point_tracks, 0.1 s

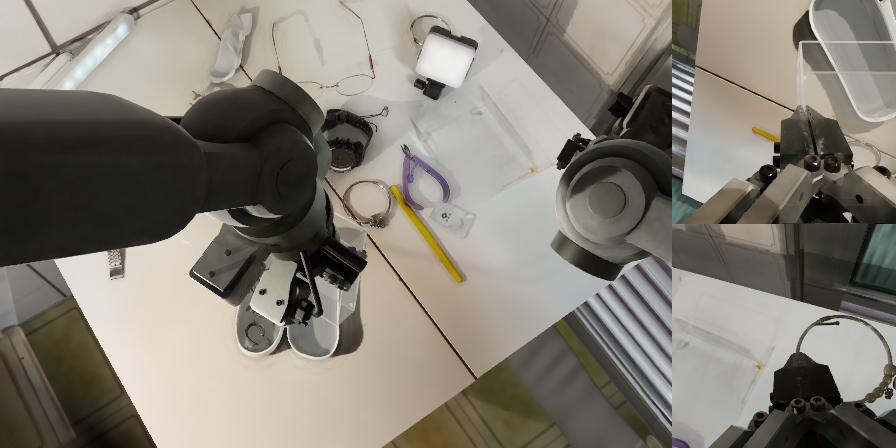R 308 -79 804, 29 -21 93, 86 48 -16, 3. L 11 67 733, 25 39 88, -80 -43 42, 2. Camera 841, 3 -38 -92
0: (604.2, 170.8, 0.692)
1: (587.2, 153.0, 0.806)
2: (605.0, 161.9, 0.802)
10: (314.7, 244.9, 0.627)
11: (337.8, 280.9, 0.738)
12: (354.2, 290.6, 0.728)

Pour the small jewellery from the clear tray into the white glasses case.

0: (604.1, 170.9, 0.692)
1: (588.3, 153.6, 0.806)
2: (603.9, 161.3, 0.802)
10: (314.8, 241.3, 0.628)
11: (337.9, 277.8, 0.739)
12: (352.8, 286.5, 0.730)
